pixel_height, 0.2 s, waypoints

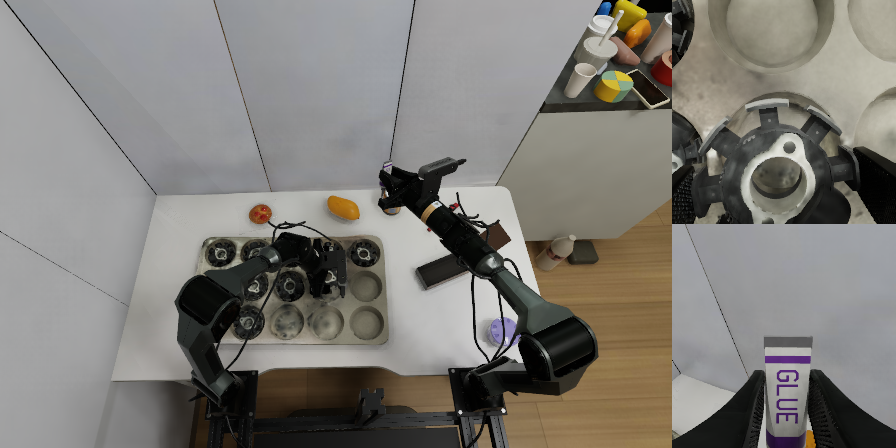R 104 694 530, -58 12 81, 81 25 54, 23. L -49 983 394, 30 95 5, 1 5 -100, 83. Camera 1082, -2 87 50, 100 3 0

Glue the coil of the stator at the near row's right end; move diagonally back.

R396170383491511506487 L326285052498499500486
